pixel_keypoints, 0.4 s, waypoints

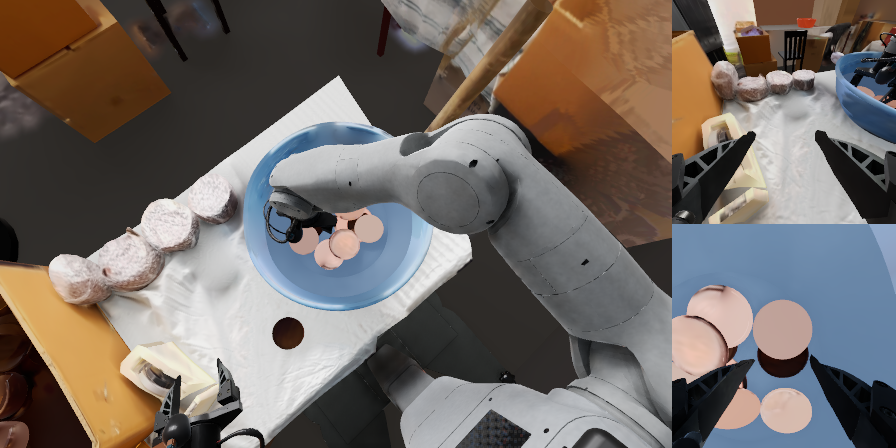R -70 1 830, 0 26 97, -94 -33 9, 81. L -263 283 611, -32 -56 76, 91 -39 10, 82. Camera 831, 0 -26 -97

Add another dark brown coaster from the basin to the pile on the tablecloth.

R469482520492512518454492518
